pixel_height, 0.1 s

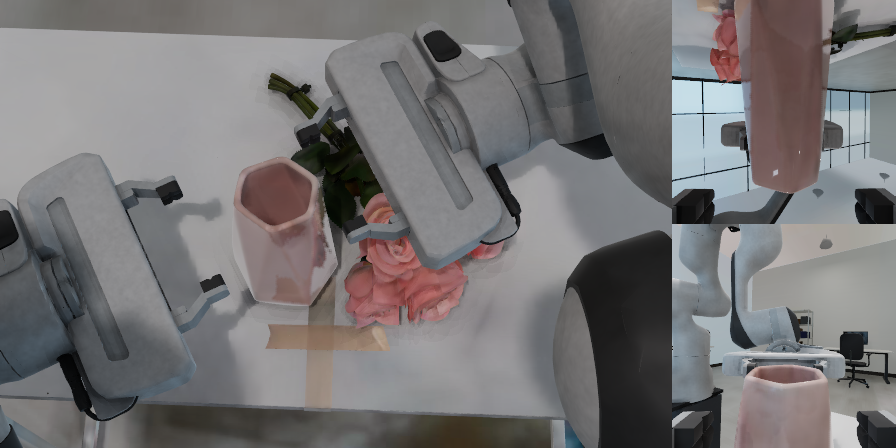R -2 733 319, -90 -1 -43, -43 -3 90, 78. L -116 729 266, 90 -3 44, -44 0 90, 78. Camera 911, 0 93 36, 100 0 0

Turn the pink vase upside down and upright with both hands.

R314185176497499498500 L221228176498501503500
